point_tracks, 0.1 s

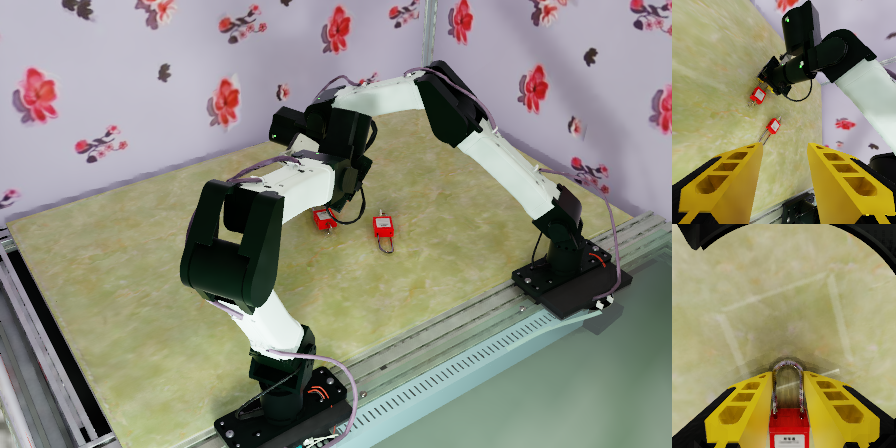R -41 -47 1565, -6 66 74, 95 -18 24, 31. L 7 -79 1266, 1 -6 100, 51 -86 -6, 45. Camera 900, 0 -81 -59
0: (319.5, 160.5, 1.475)
1: (305.2, 203.9, 1.559)
2: (328.2, 199.8, 1.571)
10: (339.4, 178.2, 1.147)
11: (349.8, 161.8, 1.264)
12: (330.5, 194.4, 1.268)

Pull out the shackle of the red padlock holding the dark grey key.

0: (319.1, 159.5, 1.481)
1: (301.5, 202.9, 1.564)
2: (331.6, 197.6, 1.580)
10: (339.4, 178.1, 1.147)
11: (349.9, 161.5, 1.264)
12: (330.4, 194.4, 1.268)
